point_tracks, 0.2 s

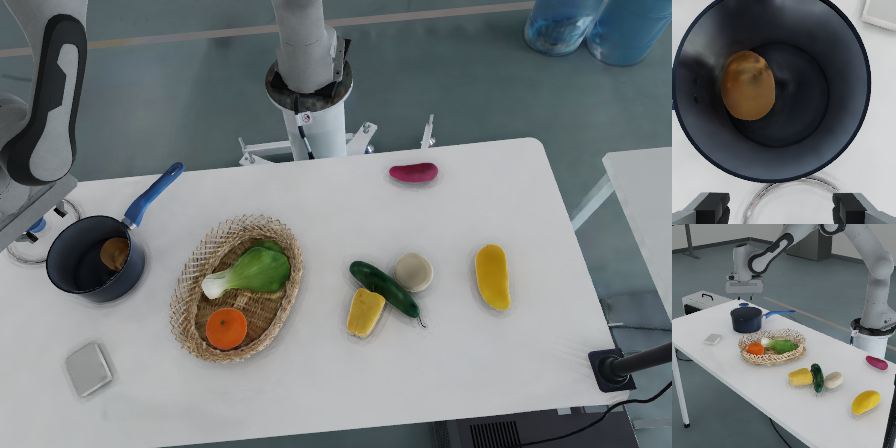R -570 1 876, 6 44 89, -62 72 -31, 57. Camera 895, -5 -45 -89
0: (0.8, 193.4, 0.769)
1: (61.6, 210.4, 0.889)
2: (29.3, 238.6, 0.864)

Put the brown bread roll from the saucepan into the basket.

0: (11.7, 199.0, 0.768)
1: (68.2, 217.1, 0.886)
2: (40.4, 241.8, 0.864)
